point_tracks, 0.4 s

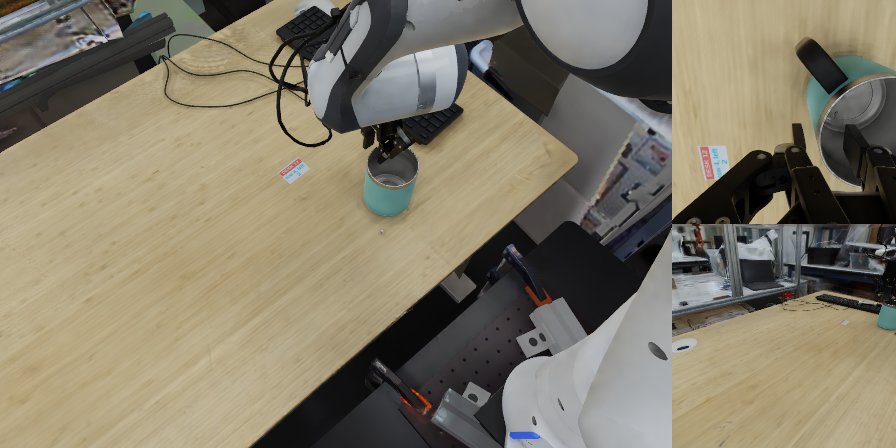R 70 -130 881, -1 46 89, 64 69 -35, 34. Camera 842, 0 -46 -89
0: (382.5, 102.7, 0.774)
1: (366.0, 139.4, 0.890)
2: (386.6, 159.1, 0.872)

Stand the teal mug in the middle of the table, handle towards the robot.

0: (380.7, 108.1, 0.791)
1: (365.3, 143.5, 0.907)
2: (385.7, 162.9, 0.888)
